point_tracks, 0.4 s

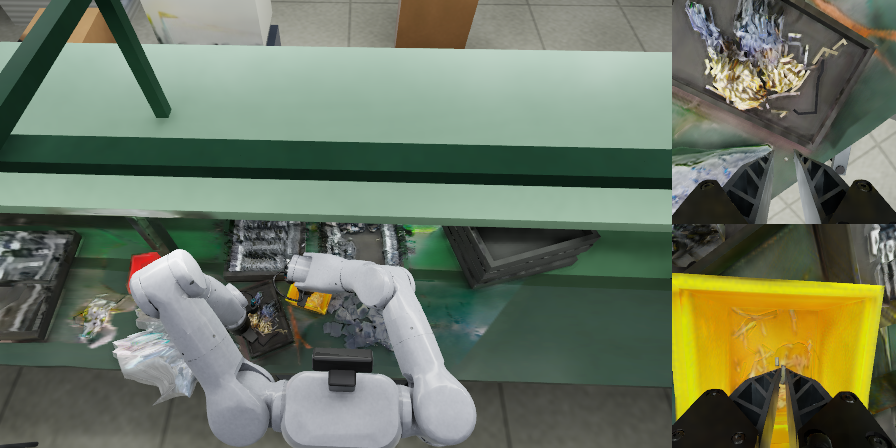R -97 237 1414, -3 39 92, 26 -89 38, 2. L -291 350 1284, 0 52 86, 75 56 -35, 15. Camera 1382, -1 -52 -86
0: (306.9, 283.2, 1.303)
1: (307.2, 295.0, 1.410)
2: (309.0, 289.0, 1.418)
10: (236.1, 322.9, 1.181)
11: (248.0, 338.3, 1.278)
12: (240.5, 330.9, 1.290)

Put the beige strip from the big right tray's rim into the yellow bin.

0: (306.7, 284.9, 1.315)
1: (306.4, 298.8, 1.418)
2: (309.5, 288.8, 1.433)
10: (236.1, 322.8, 1.181)
11: (248.1, 338.3, 1.278)
12: (240.5, 330.8, 1.290)
